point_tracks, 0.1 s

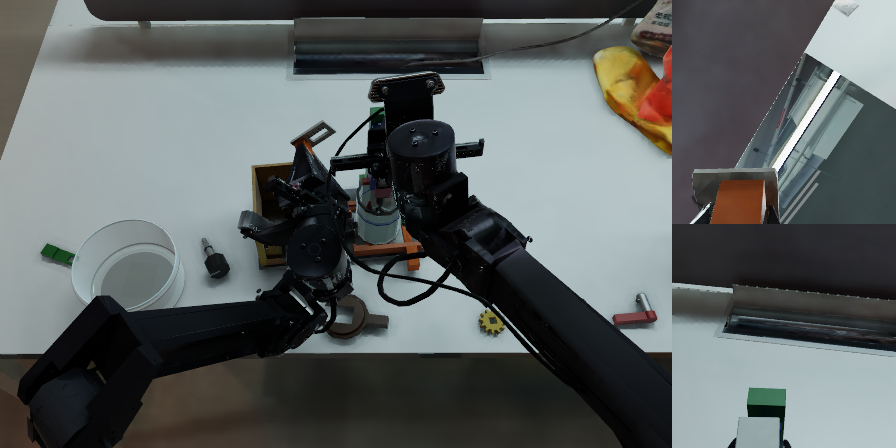R 70 -123 732, -13 -63 76, 99 -11 8, 14. L -38 -89 779, -17 -88 44, -53 -30 -79, 16. Camera 852, 0 -51 -86
0: (416.0, 180.2, 0.640)
1: (380.0, 125.0, 0.730)
2: (407.2, 122.4, 0.733)
10: (321.4, 237.7, 0.726)
11: (298.5, 150.4, 0.765)
12: (314.2, 161.0, 0.793)

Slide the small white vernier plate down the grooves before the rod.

0: (416.1, 180.3, 0.640)
1: (385.5, 124.5, 0.731)
2: (401.6, 122.9, 0.732)
10: (336.2, 252.0, 0.724)
11: (316.6, 165.4, 0.768)
12: (327.4, 169.8, 0.782)
